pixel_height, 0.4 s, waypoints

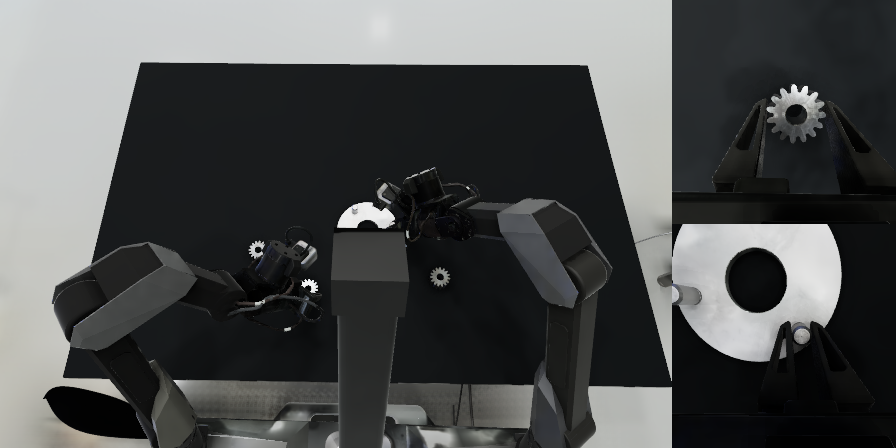R 109 898 371, -40 86 31, 62 0 78, 14. L -71 876 221, 43 86 29, 78 -19 -60, 42. Camera 923, -2 92 39, 100 2 0

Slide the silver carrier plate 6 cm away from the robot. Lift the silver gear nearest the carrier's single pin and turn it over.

R392216024500501500528 L306258101489491471486
